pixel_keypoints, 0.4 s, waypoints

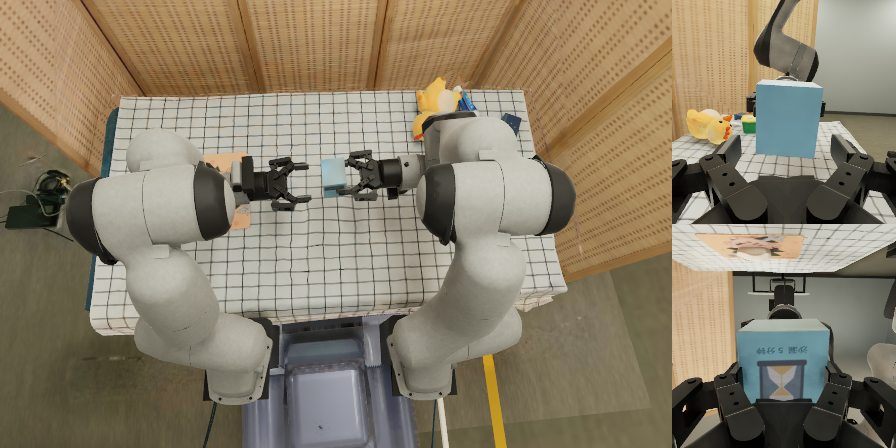R 10 -121 1053, -100 9 -3, 9 95 -30, 63. L -74 -110 1058, 99 -9 5, 10 92 -37, 85. Camera 1170, 1 -32 -95

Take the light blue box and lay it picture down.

R548423502501418495503440505 L425439501472463501469406498
